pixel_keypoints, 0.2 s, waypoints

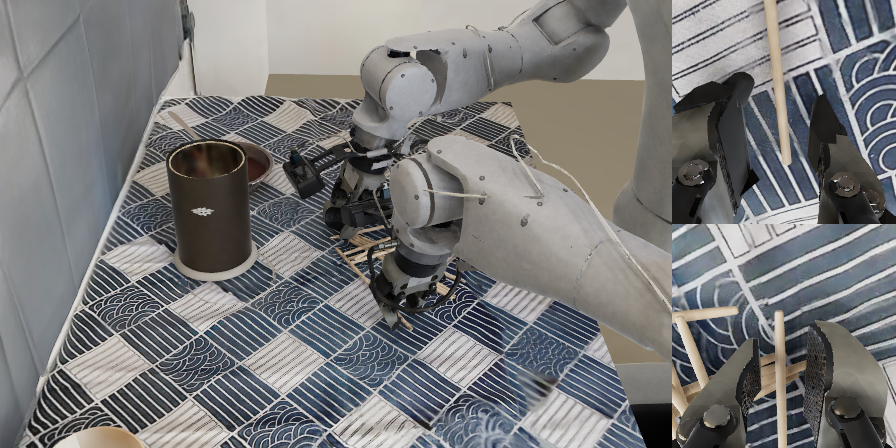R 10 10 1122, -30 84 45, -38 -54 75, 21. L 84 111 980, -13 62 78, 91 -24 35, 24. Camera 668, 1 -82 -57

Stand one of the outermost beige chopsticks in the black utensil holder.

R531409502511525502501503502 L582549504575622503549634505
